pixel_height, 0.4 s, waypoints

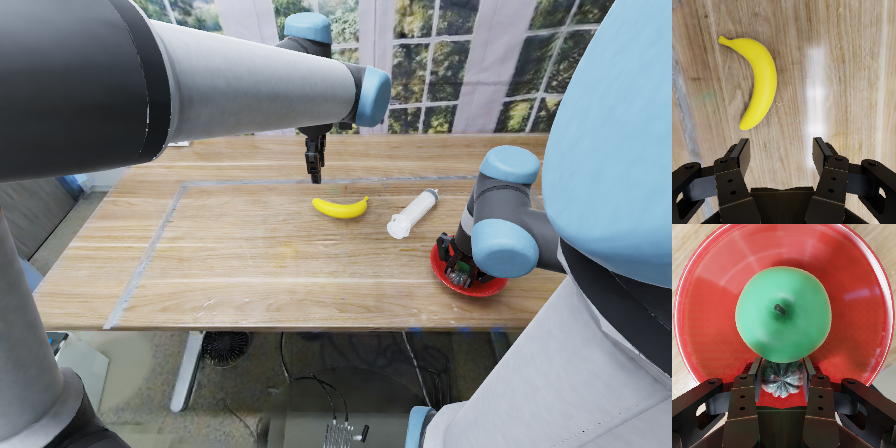R 254 578 389, 0 100 0, 76 0 -65, 33. L -48 451 596, 0 100 0, -9 0 -100, 54. Camera 628, -1 73 68, 100 2 0

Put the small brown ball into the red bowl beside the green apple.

R460276049500500500514 L318169177500500500501
